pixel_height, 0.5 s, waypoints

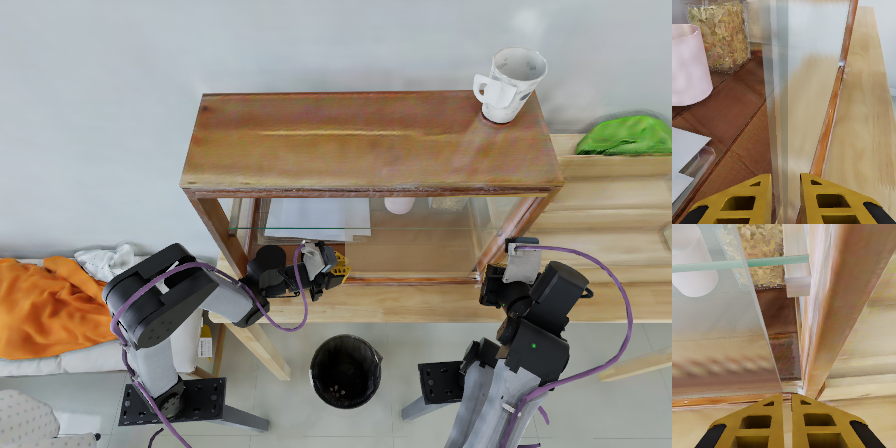R 292 714 302, 1 58 81, 100 4 -5, 0. L -1 801 349, 93 20 32, 33 0 -95, 10. Camera 889, -2 87 49, 100 3 0

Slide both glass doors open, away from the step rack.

R469255145518477494500 L310265089499484502520
